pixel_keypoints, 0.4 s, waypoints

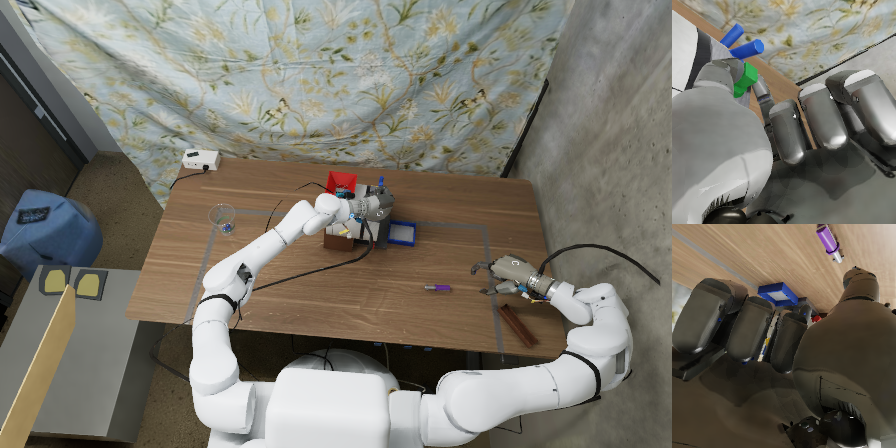R 452 182 1276, -38 43 82, 34 89 -30, 48, tips -42 -144 235, -37 -203 236, -9 -152 134, 12 -153 130, 32 -157 124. L 138 -102 1369, 11 -65 75, 99 11 -5, 11, tips -49 158 224, -50 180 226, -23 155 127, -2 156 126, 18 164 119. Camera 1329, 1 -54 -84

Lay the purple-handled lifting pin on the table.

R670567500637569501649603499t500500500i500500500m500500500 L540490502543457502538456502t500499500m500500500
